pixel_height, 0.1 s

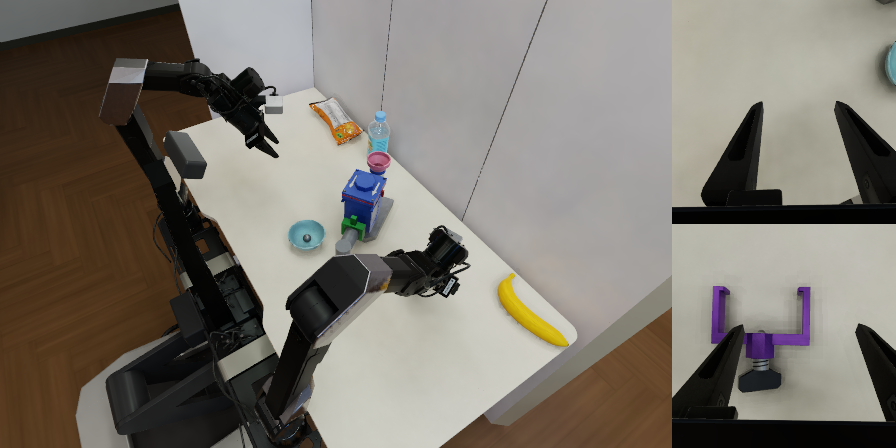R 233 770 491, 42 73 53, 78 1 -63, 90. L -160 660 806, 57 82 7, 12 0 -99, 56. Camera 831, 0 77 64, 100 0 0

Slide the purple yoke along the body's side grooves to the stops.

R438275053497501501501 L274147172500500500501
